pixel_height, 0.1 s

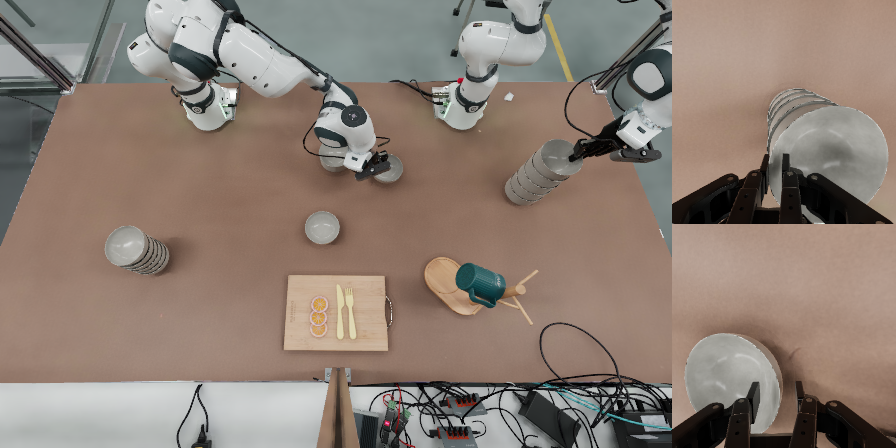R 133 1007 598, 25 96 9, -93 27 -27, 41. L 754 824 536, -15 99 6, -99 -15 -4, 16. Camera 1047, 0 94 35, 100 0 0

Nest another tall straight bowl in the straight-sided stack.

R373170039500499499501 L577157224500500500484
